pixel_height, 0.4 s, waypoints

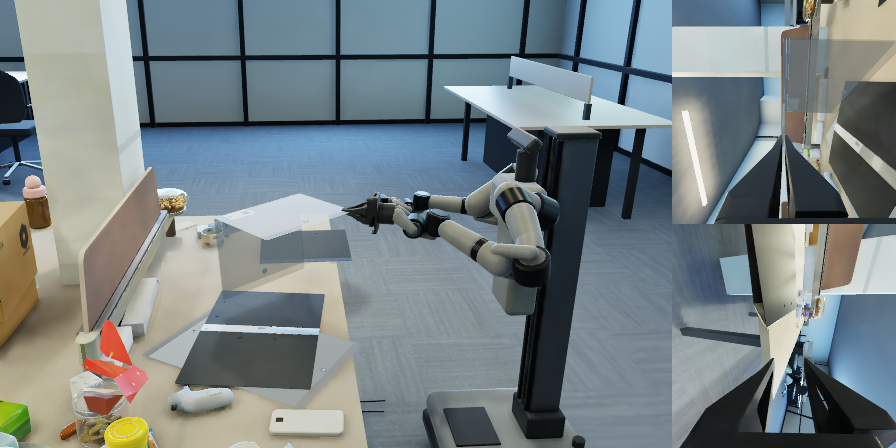R 83 764 2198, -96 25 -15, -25 -97 -4, 36. L 27 546 1600, -98 -1 19, -1 100 1, 2. Base. Camera 834, 0 34 94, 100 0 0

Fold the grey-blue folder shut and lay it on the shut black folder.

R358214070 L346208285499532500498
